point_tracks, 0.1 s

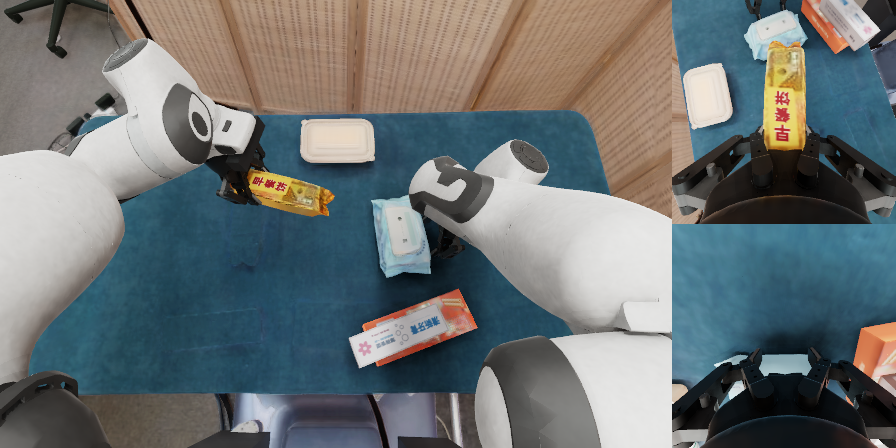R 220 28 859, -24 41 88, 16 91 -38, 72. L -154 -75 741, 34 43 84, -26 90 -35, 50. Camera 848, -2 -37 -93
0: (458.0, 213.8, 0.753)
1: (425.6, 218.2, 0.876)
2: (435.8, 254.8, 0.841)
10: (223.4, 151.4, 0.641)
11: (253.3, 202.0, 0.729)
12: (264.8, 171.8, 0.754)

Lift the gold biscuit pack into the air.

0: (464.8, 210.7, 0.738)
1: (431.0, 214.5, 0.861)
2: (441.0, 252.0, 0.828)
10: (256.7, 177.6, 0.612)
11: (289.6, 214.2, 0.710)
12: (291.4, 200.0, 0.721)
